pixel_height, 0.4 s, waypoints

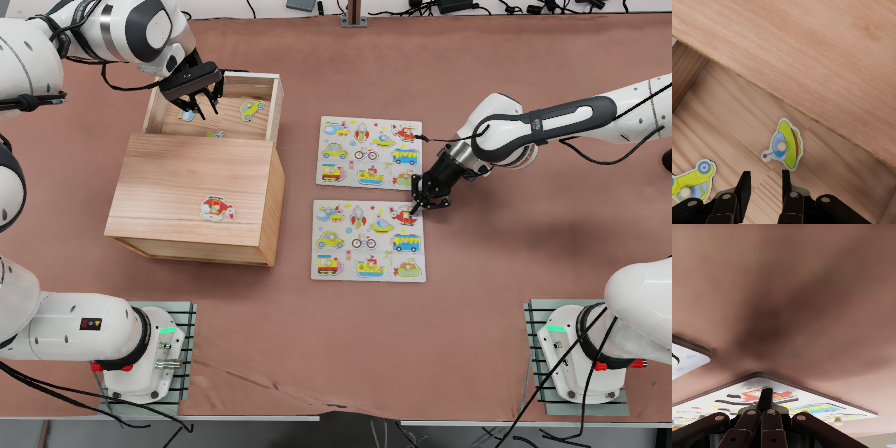R 190 1024 376, -54 64 -54, 71 -1 -71, 0. L -327 832 565, 8 98 -19, -89 -1 -45, 30. Camera 1041, -2 95 31, 100 2 0

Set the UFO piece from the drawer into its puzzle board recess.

R410211000500501501500 L211125179499505498499
